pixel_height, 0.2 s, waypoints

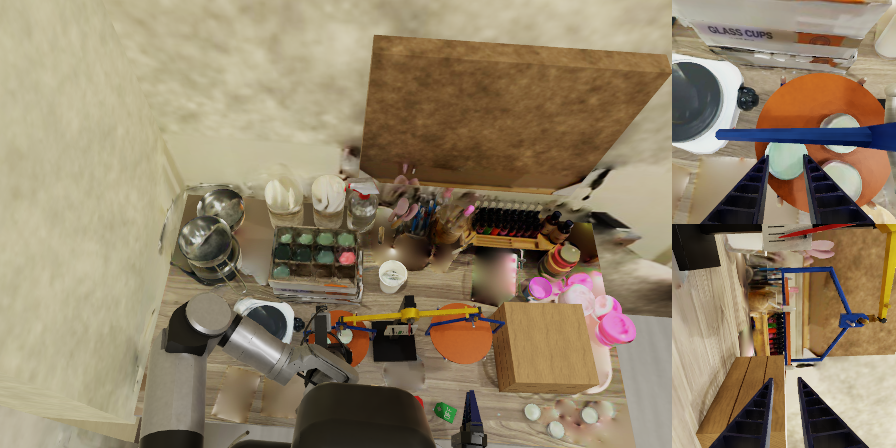R 330 1174 201, 5 0 100, 0 -100 0, 24. L -2 1181 313, -4 82 57, 100 0 7, 32. Camera 1301, 2 88 48, 100 -2 0

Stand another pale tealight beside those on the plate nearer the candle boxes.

R469395128500500500501 L322343119500500500492
